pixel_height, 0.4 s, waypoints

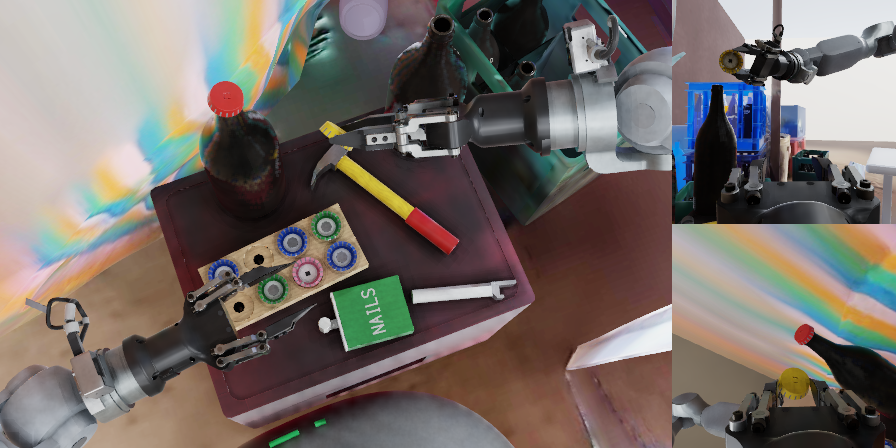R 9 753 301, -98 19 -3, 14 80 58, 35. L -43 889 180, 89 -10 44, 44 -3 -90, 50. Camera 1389, 0 96 27, 100 0 0

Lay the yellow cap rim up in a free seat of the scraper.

R290218578447511519465 L248285515509501475501
